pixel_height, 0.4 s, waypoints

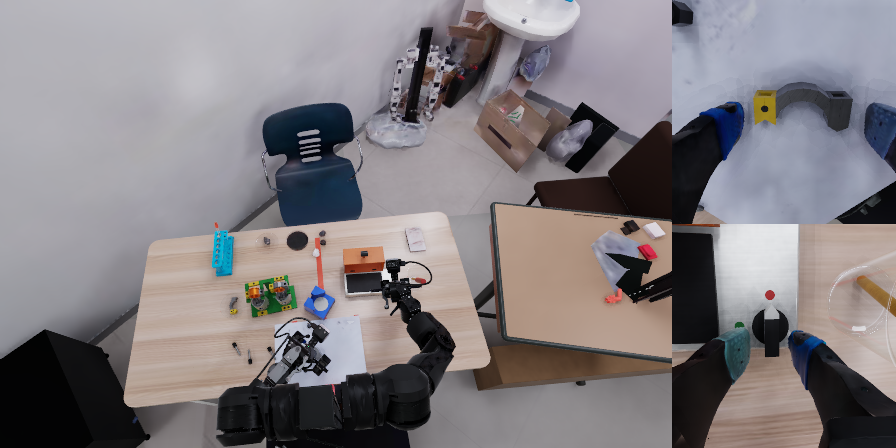R 177 1202 432, 7 91 41, 99 -11 6, 25. L -103 1237 218, 16 97 19, 77 0 -64, 75. Camera 1251, -2 87 50, 100 2 0

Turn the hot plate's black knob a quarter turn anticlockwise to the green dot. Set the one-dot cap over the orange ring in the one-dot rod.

R394286050501499499499 L314351014501500500501
